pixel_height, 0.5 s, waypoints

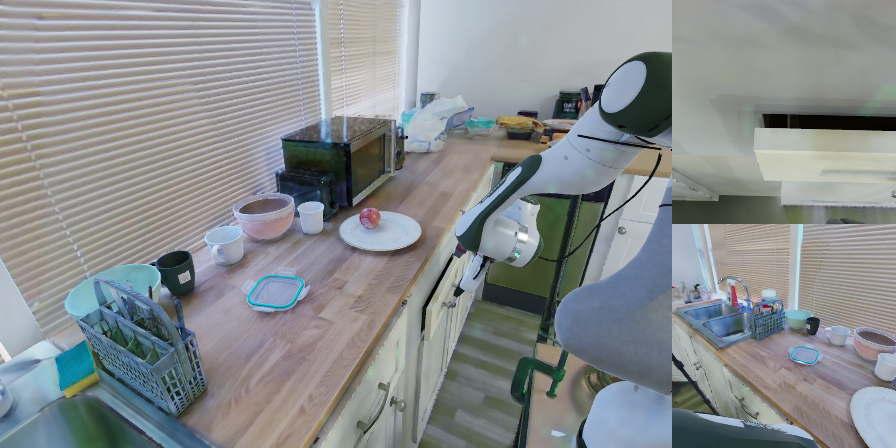R 316 677 845, -31 93 17, 48 0 87, 0. Camera 813, -3 46 89, 100 5 0

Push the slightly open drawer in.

R448307067501502500500
